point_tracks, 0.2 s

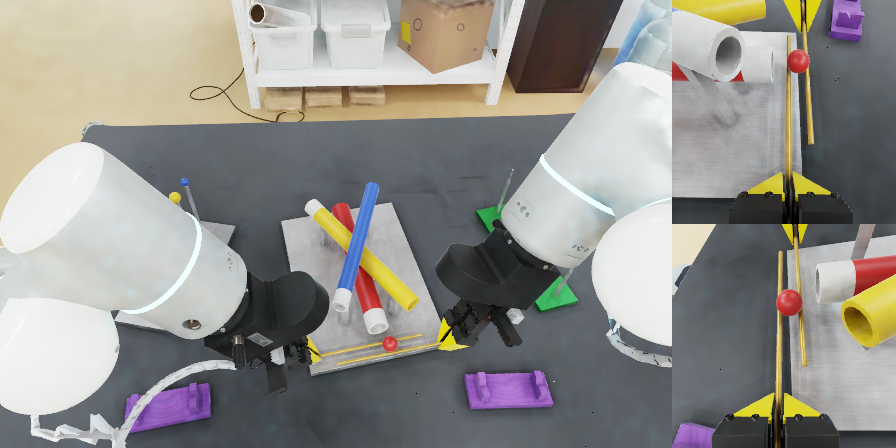R 147 152 612, -42 75 51, -20 -63 75, 3. L -35 169 598, 47 51 72, 21 73 -65, 4. Camera 592, -1 -66 -75
0: (506.0, 277.7, 0.550)
1: (453.2, 348.9, 0.603)
2: (446.3, 334.1, 0.620)
10: (251.1, 324.2, 0.512)
11: (309.8, 366.3, 0.590)
12: (306.6, 349.2, 0.606)

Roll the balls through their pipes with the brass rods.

0: (501.7, 278.9, 0.549)
1: (448.8, 349.0, 0.603)
2: (443.0, 336.4, 0.618)
10: (246.5, 324.8, 0.510)
11: (305.7, 365.6, 0.590)
12: (303.0, 351.1, 0.603)
